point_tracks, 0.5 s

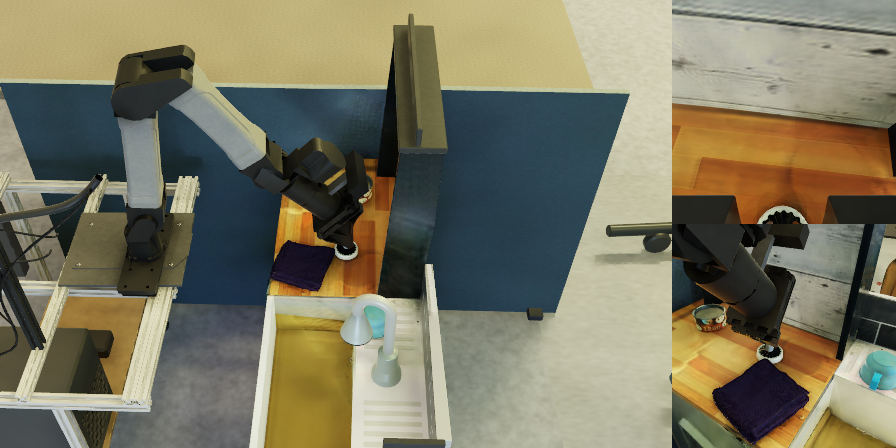R 21 32 1443, 71 46 54, 8 71 -70, 15. Camera 1184, 0 -70 -71
0: (300.8, 211.6, 1.378)
1: (346.0, 234.3, 1.456)
2: (347.7, 247.4, 1.431)

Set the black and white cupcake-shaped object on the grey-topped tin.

0: (301.4, 211.3, 1.378)
1: (347.2, 236.4, 1.450)
2: (348.2, 244.3, 1.436)
